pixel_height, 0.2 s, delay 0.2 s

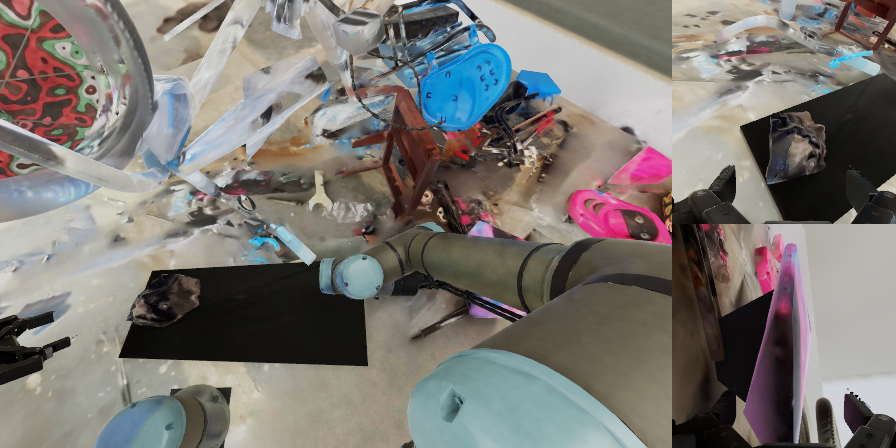R 286 646 195, 99 14 0, 14 -98 -16, 88. L -556 613 89, 54 64 54, 81 -22 -54, 88. Camera 759, 0 88 47, 100 0 0

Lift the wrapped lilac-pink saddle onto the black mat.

R471281105500500488500 L062328146500500500500
